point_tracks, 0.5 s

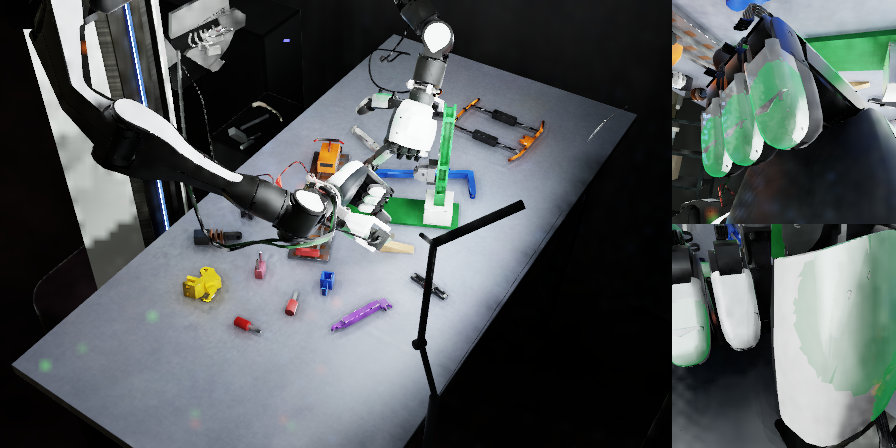R 87 6 1411, 44 67 60, -10 70 -70, 31, tips 34 100 73, 35 45 78, 22 75 8, 38 73 -4, 53 71 -16. L 62 -170 1564, -89 17 41, 7 97 -23, 95, tips 20 -133 80, 21 -12 85, 19 -74 16, 36 -73 4, 52 -73 -7. Camera 1044, 0 -71 -70
0: (356.3, 180.8, 1.338)
1: (385.3, 217.7, 1.429)
2: (383.6, 237.5, 1.393)
3: (0.034, 0.100, 0.073)
4: (0.035, 0.045, 0.078)
5: (0.022, 0.075, 0.008)
6: (0.038, 0.073, -0.004)
7: (0.053, 0.071, -0.016)
10: (423.5, 125.8, 1.514)
11: (369.3, 166.5, 1.551)
12: (364.5, 112.0, 1.577)
13: (0.020, -0.133, 0.080)
14: (0.021, -0.012, 0.085)
15: (0.019, -0.074, 0.016)
16: (0.036, -0.073, 0.004)
17: (0.052, -0.073, -0.007)

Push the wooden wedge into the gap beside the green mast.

0: (356.5, 188.0, 1.345)
1: (384.3, 223.4, 1.438)
2: (382.5, 245.7, 1.398)
4: (0.035, 0.046, 0.078)
10: (423.4, 125.9, 1.514)
11: (369.3, 166.6, 1.551)
12: (364.4, 112.1, 1.577)
